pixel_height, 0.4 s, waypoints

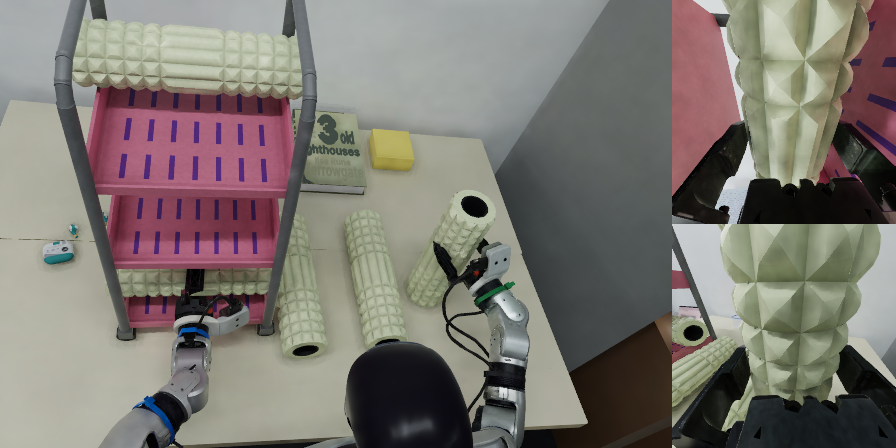R 378 797 593, -46 1 89, 89 0 46, 74. L -84 867 508, -9 5 99, 2 100 -4, 81. Camera 989, 15 79 59, 98 -19 0

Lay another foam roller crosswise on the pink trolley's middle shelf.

R455229277527467496460 L204299132495506494501
